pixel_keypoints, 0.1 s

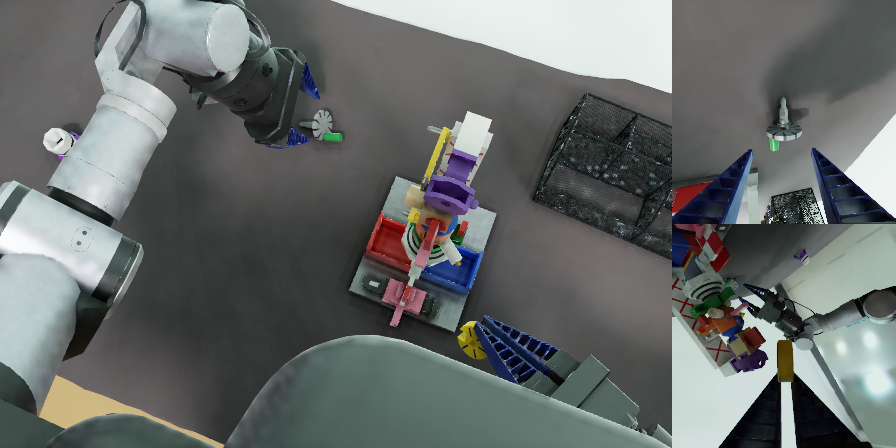R 147 103 650, -68 -61 42, -70 36 -61, 12. L -39 -150 929, 38 16 91, 21 -97 8, 61. Camera 892, 0 -33 -95

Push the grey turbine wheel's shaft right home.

R744715501642582461631602474 L432297500
